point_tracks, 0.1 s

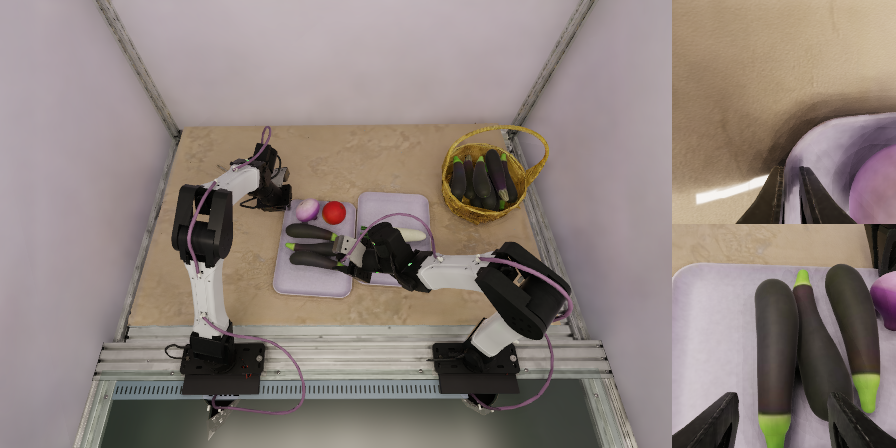R 9 91 955, -76 2 65, 24 -92 31, 49. L -150 -50 1107, 30 32 90, 95 -8 -29, 11. Camera 954, -1 -49 -87
0: (378.2, 261.1, 0.878)
1: (336.4, 271.7, 0.945)
2: (342.6, 246.6, 0.966)
10: (267.7, 191.6, 0.999)
11: (291.1, 207.0, 1.103)
12: (281.6, 207.9, 1.112)

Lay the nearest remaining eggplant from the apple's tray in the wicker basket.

0: (371.9, 261.6, 0.890)
1: (330.3, 269.3, 0.957)
2: (337.8, 244.7, 0.977)
10: (268.1, 195.4, 1.008)
11: (288.0, 212.0, 1.113)
12: (281.9, 212.5, 1.118)
